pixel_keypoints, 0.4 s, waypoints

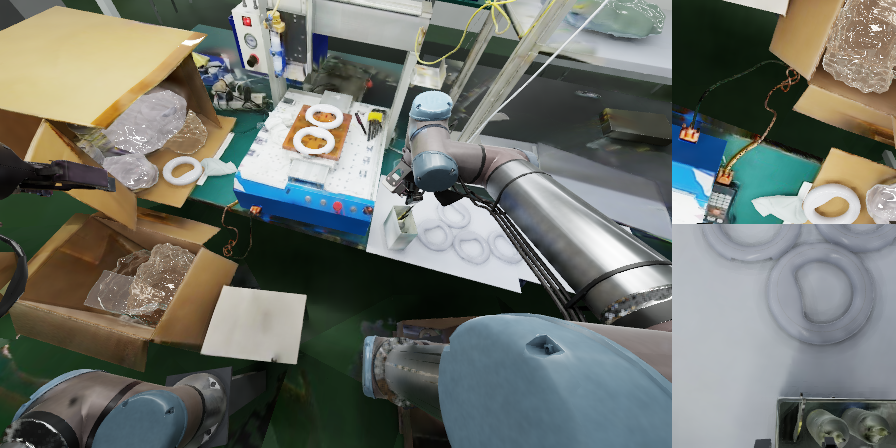R 224 -83 724, 11 48 87, 7 87 -49, 30. L -421 -61 386, -12 1 99, -99 8 -12, 88. Camera 760, 8 -50 -87

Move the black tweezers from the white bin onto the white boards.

R576440562575465547577480554
